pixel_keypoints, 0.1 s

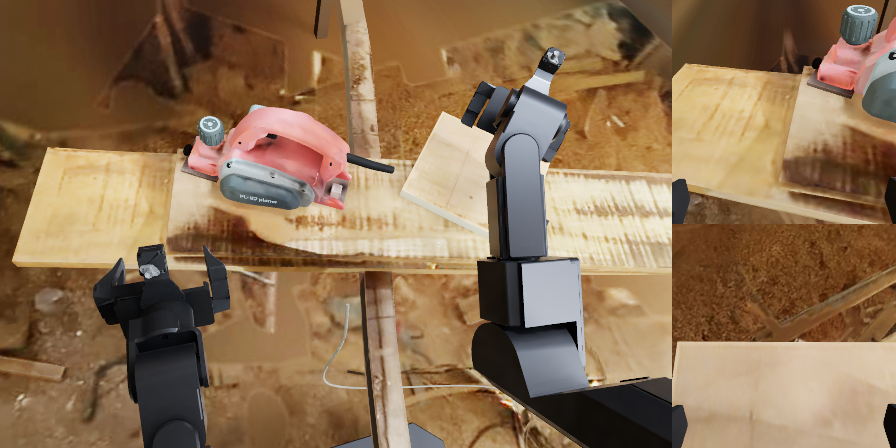R 279 -161 769, 17 -14 98, 89 45 -9, 99. L -221 48 609, -29 -64 71, 95 -14 26, 99. Camera 694, 13 -47 -87

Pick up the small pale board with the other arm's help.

R687339510638326509705372508 L333667495377543496280566496
